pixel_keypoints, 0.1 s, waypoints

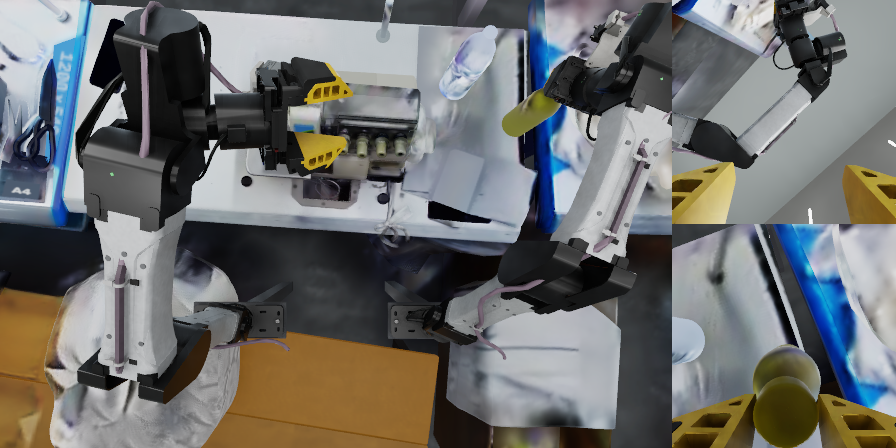R 412 -244 662, 17 -36 92, 93 36 -3, 30. L 2 -121 424, 95 -11 28, 11 -73 -67, 56. Camera 1166, -1 -7 -100

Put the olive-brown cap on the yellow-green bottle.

R757305518721298514731304516 L394348497507291496498389503
